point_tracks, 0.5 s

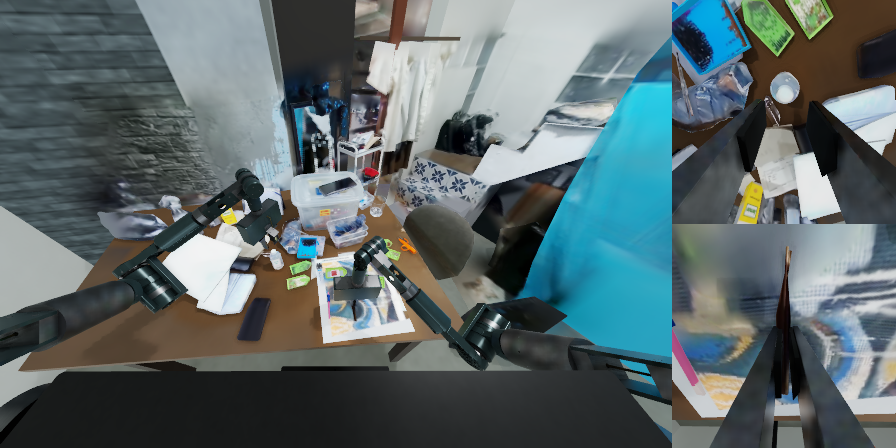R 66 293 706, -1 71 71, 100 -4 6, 5. L -258 70 723, -1 71 70, -44 63 -64, 33. Base. Camera 721, 0 -71 -70
0: (356.3, 287.0, 0.621)
1: (350.3, 302.3, 0.706)
2: (356.8, 301.8, 0.707)
10: (260.7, 219.5, 0.639)
11: (264.4, 247.1, 0.706)
12: (273.6, 237.6, 0.740)
base: (0.000, 0.000, 0.000)

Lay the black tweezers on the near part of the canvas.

0: (356.3, 287.5, 0.623)
1: (347.4, 302.8, 0.706)
2: (359.5, 302.0, 0.709)
10: (260.7, 219.5, 0.639)
11: (264.5, 247.0, 0.707)
12: (273.5, 237.6, 0.740)
